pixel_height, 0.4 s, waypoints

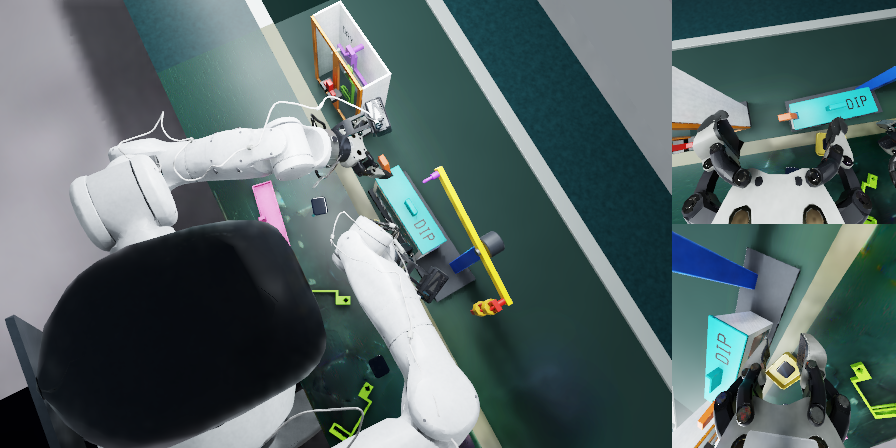R 159 1123 164, 47 88 -4, -57 27 -78, 39. L 97 1007 411, 76 60 26, 32 0 -95, 120. Camera 1213, 0 97 23, 100 0 0

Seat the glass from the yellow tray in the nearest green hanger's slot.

R392257075508527521499
